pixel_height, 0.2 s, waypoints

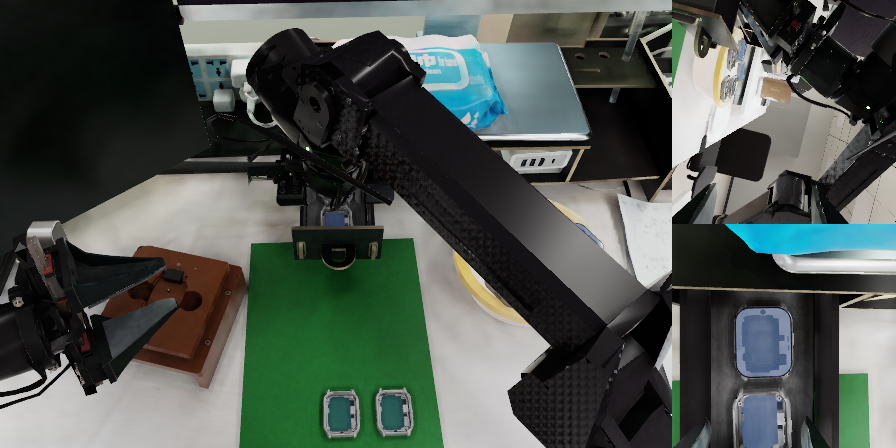R 0 495 409, 1 91 41, 100 -2 2, 43. L -150 422 243, 89 9 44, -1 -98 22, 48. Camera 604, 0 80 60, 100 0 0

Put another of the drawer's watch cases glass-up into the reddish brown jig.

R335195107500499500499 L158291182500500500501
